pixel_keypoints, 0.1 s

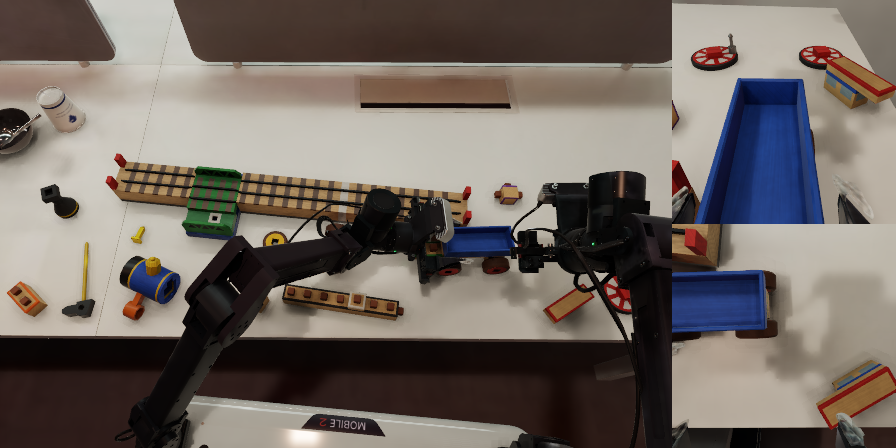R 340 48 726, 0 10 99, 100 0 0, 66. L 228 35 859, 97 9 24, 2 90 -44, 71. Camera 878, 0 -44 -90

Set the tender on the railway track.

R751540500682545500739544500 L564520502627562502619493506
